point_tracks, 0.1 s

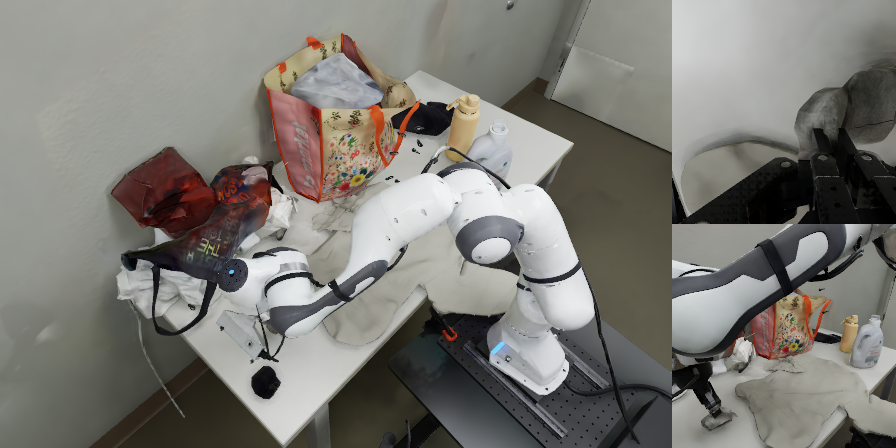R -131 255 1221, 20 46 87, -73 -52 44, 9. Camera 1218, 0 -65 -76
0: (269.7, 309.5, 1.117)
1: (288.6, 327.2, 1.215)
2: (280.8, 320.2, 1.228)

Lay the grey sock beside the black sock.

0: (285.2, 327.0, 1.113)
1: (300.7, 343.3, 1.212)
2: (295.2, 338.4, 1.221)
